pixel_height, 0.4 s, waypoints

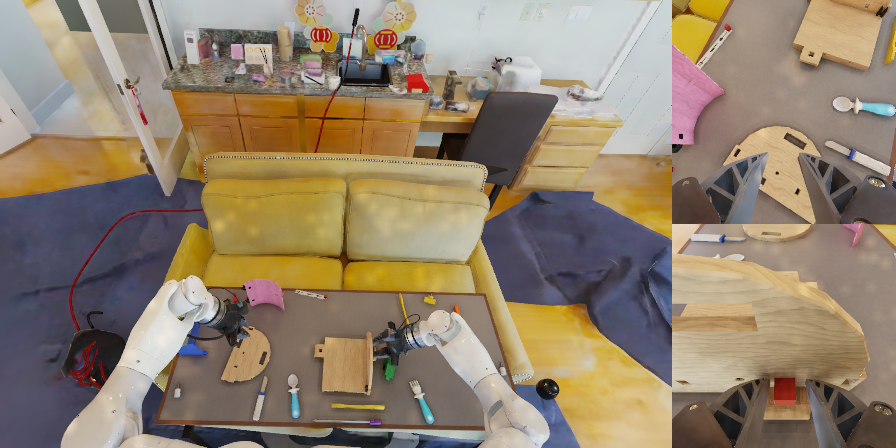R 167 1200 492, -72 70 3, 4 0 100, 27. L -249 1044 487, 39 91 14, 33 0 -94, 25. Camera 1451, 2 74 67, 100 -3 0

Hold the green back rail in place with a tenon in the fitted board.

R379349270500500500501 L247330408500500500501
